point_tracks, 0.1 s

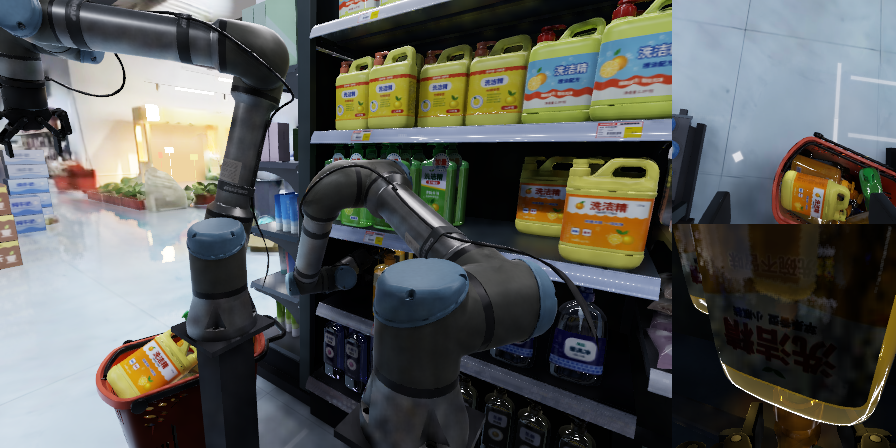R 203 70 1295, 81 -44 38, -50 -17 85, 52. L -713 -165 800, -24 85 47, 53 -29 80, 88. Camera 538, 0 -98 -21
0: (364.5, 257.2, 1.249)
1: (394.8, 244.2, 1.264)
2: (383.0, 240.1, 1.325)
10: (26.1, 102.9, 0.744)
11: (62.4, 151.7, 0.843)
12: (6.2, 157.4, 0.757)

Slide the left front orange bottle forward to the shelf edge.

0: (365.8, 257.0, 1.252)
1: (396.0, 244.1, 1.267)
2: (384.2, 239.9, 1.328)
10: (26.2, 103.0, 0.744)
11: (62.5, 151.7, 0.843)
12: (6.3, 157.5, 0.757)
